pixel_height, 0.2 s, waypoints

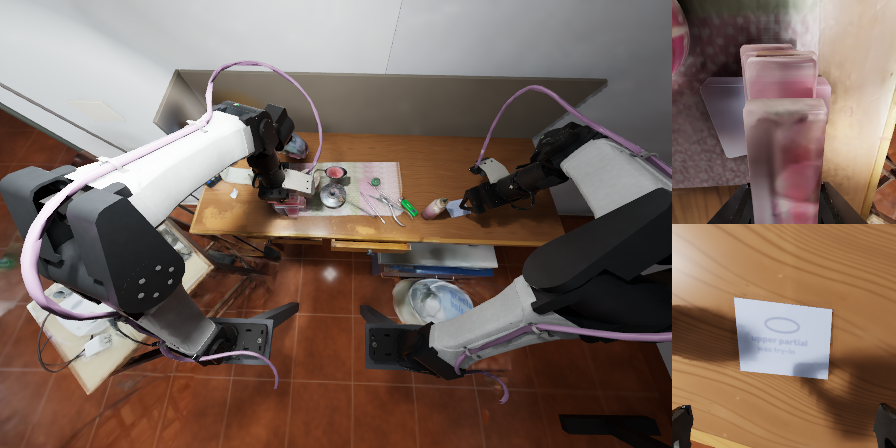R 403 497 230, -5 99 12, 94 1 35, 81. L -155 488 242, -2 100 -5, -1 -5 -100, 27. Camera 579, 0 95 31, 100 0 0

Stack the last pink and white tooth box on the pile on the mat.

R468204051499499500501 L285193096504499498495
